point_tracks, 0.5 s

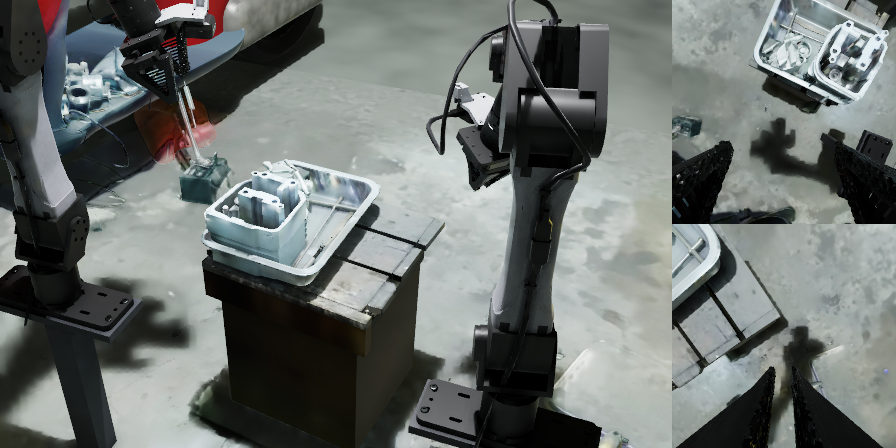R 208 -63 1198, -17 59 79, 90 -24 37, 18. L -235 -209 1217, 37 77 52, -2 57 -82, 93. Camera 751, 0 -82 -58
0: (508.2, 123.4, 1.103)
1: (469.3, 183.3, 1.191)
2: (491.2, 177.6, 1.205)
10: (135.0, 7.9, 1.154)
11: (168.6, 99.0, 1.171)
12: (182.5, 65.8, 1.263)

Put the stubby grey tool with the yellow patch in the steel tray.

0: (564.8, 139.0, 1.064)
1: (523.8, 199.6, 1.154)
2: (548.9, 198.6, 1.160)
10: (135.0, 7.9, 1.154)
11: (168.5, 99.3, 1.170)
12: (182.6, 65.6, 1.264)
